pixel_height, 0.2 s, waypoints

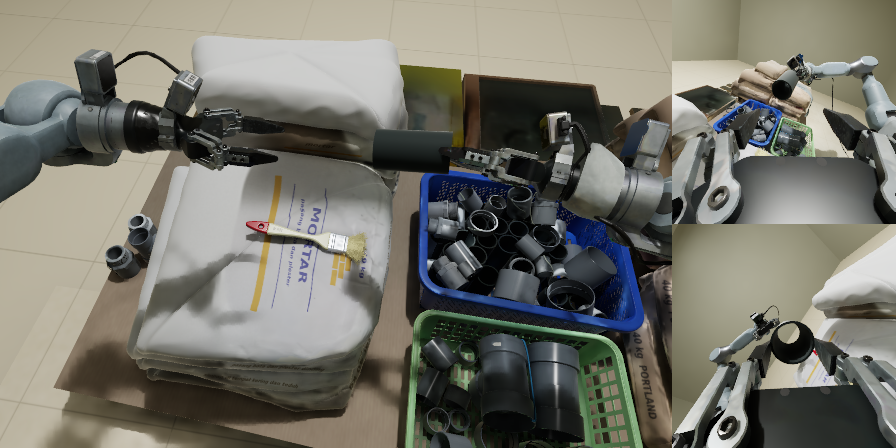R 153 415 380, -92 7 37, 29 78 56, 58. L -80 404 390, 99 13 -3, 1 -34 -94, 86. Camera 1036, 0 84 54, 100 0 0

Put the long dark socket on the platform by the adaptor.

R428146653493495516458 L308134659507511492499
